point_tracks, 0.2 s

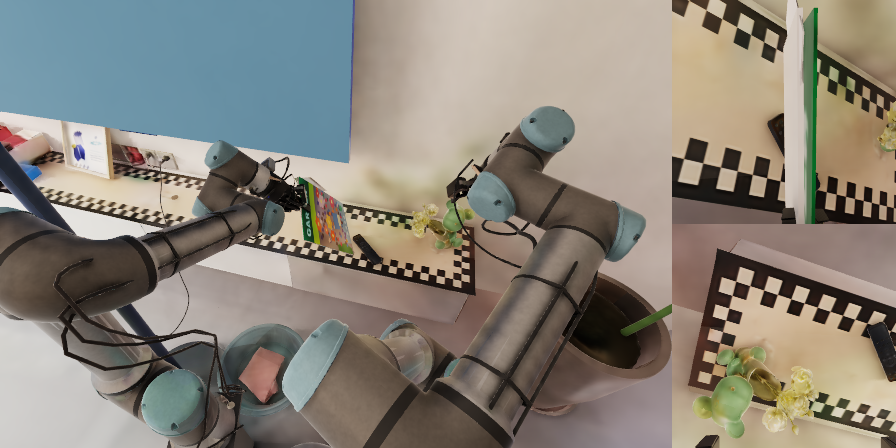R 329 -62 821, -2 28 96, -100 4 -3, 87. L -92 -45 1013, 62 39 67, 78 -39 -49, 8. Camera 951, 0 -70 -72
0: (493.4, 178.3, 0.706)
1: (492.0, 197.8, 0.822)
2: (448.8, 199.4, 0.819)
10: (276.0, 190.6, 0.932)
11: (309.0, 207.0, 1.006)
12: (302.1, 210.9, 1.020)

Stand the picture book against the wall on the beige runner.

0: (493.4, 178.3, 0.706)
1: (492.1, 197.8, 0.822)
2: (448.7, 199.4, 0.819)
10: (293.7, 168.0, 0.899)
11: (319.9, 196.7, 0.969)
12: (314.2, 198.3, 0.979)
